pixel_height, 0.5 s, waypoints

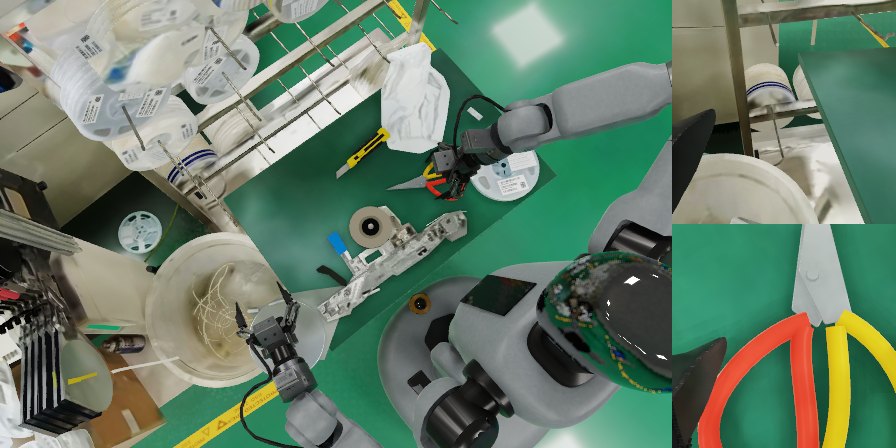R 233 1171 384, -46 88 -9, -19 0 98, 98. L -176 1079 100, -43 28 86, 89 -4 46, 98. Camera 1176, 0 97 23, 100 0 0

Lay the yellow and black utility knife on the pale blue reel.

R429176036500500500465
